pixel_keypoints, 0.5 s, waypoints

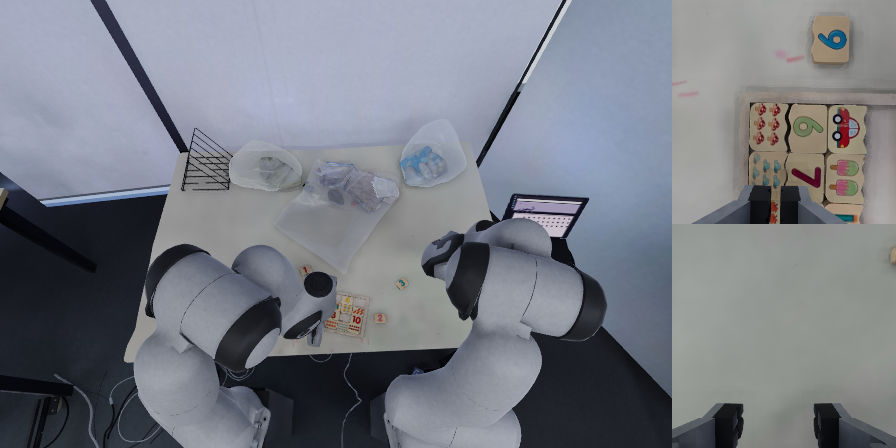R 390 145 1156, 3 46 89, -78 -55 30, 41. L -45 283 1115, -1 49 87, 20 -85 48, 5. Camera 1158, -1 -48 -88

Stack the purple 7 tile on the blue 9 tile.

R667535536659565532646550531 L485620515487628516485644513
